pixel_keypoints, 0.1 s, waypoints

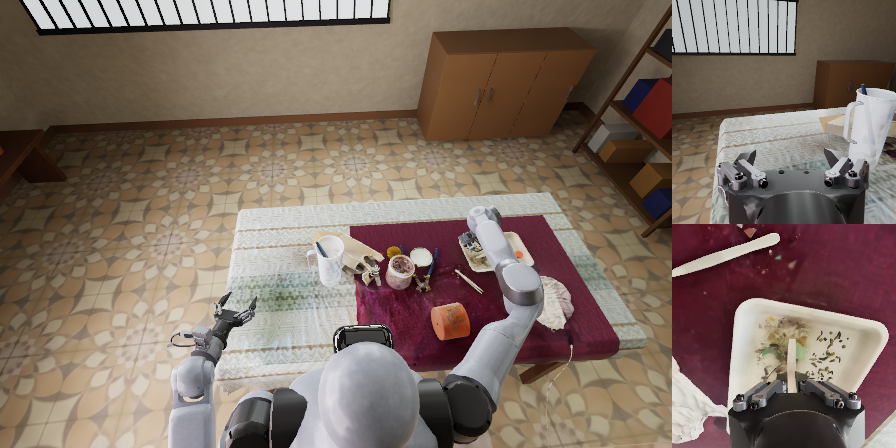R 633 123 1380, 42 45 79, -35 -72 60, 11. L -303 232 1083, 22 -53 82, 98 13 -17, 90. Camera 1173, -1 -64 -77

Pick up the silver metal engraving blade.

R650522489653542493650538488
